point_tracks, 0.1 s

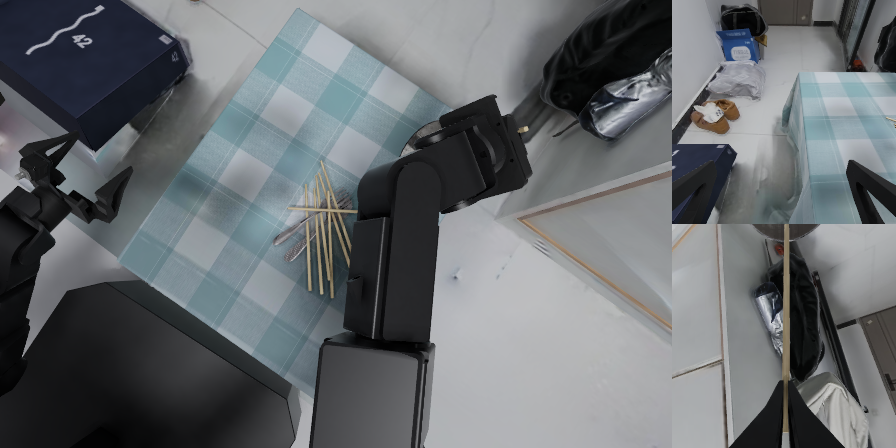R 209 -107 600, 61 -33 72, -38 -92 -10, 3. L -364 -105 772, 51 -74 43, 84 54 -5, 99. Camera 936, 0 -9 -100
0: (468.2, 157.9, 0.513)
1: (513.5, 143.3, 0.601)
2: (506.8, 125.4, 0.599)
10: (40.1, 212.9, 0.720)
11: (131.3, 176.5, 0.769)
12: (68.4, 135.1, 0.775)

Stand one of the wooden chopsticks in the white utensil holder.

0: (459.8, 161.1, 0.540)
1: (502.2, 146.7, 0.629)
2: (496.7, 131.6, 0.627)
